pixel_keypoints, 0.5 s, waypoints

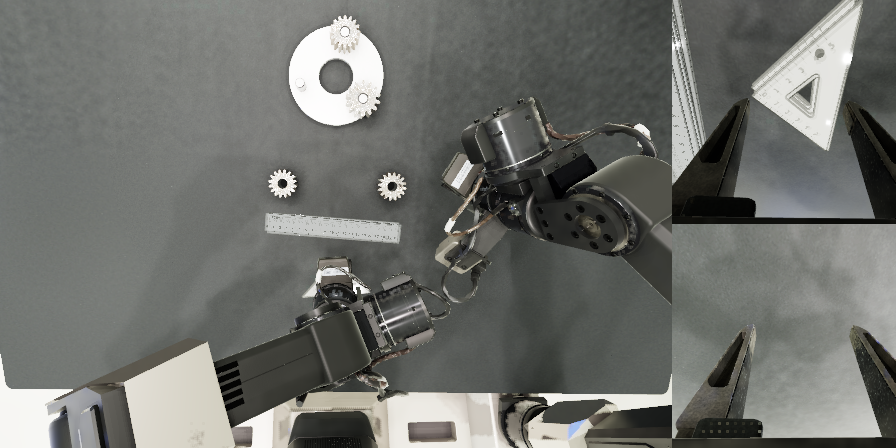R 189 -51 504, 1 -16 99, -86 -50 -7, 65. L -1 91 552, -1 -17 99, 6 98 17, 63. Camera 563, -1 16 -99

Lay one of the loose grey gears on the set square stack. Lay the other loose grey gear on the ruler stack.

R671457476658472482604423482 L466592421486590439465509439
